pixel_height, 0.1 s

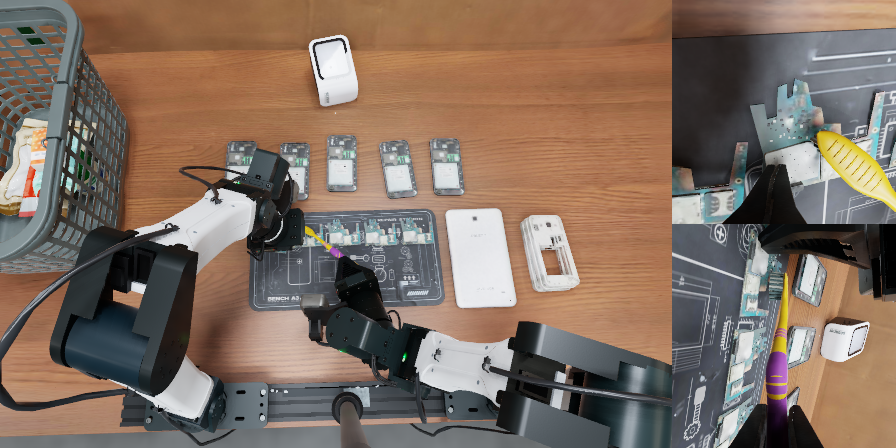R 17 712 166, -30 44 85, -20 -90 40, 11. L -84 764 223, 28 96 5, 96 -28 1, 0. Camera 783, 0 95 32, 100 0 0

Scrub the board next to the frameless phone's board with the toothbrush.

R337254065498496497489 L293239015500498500500
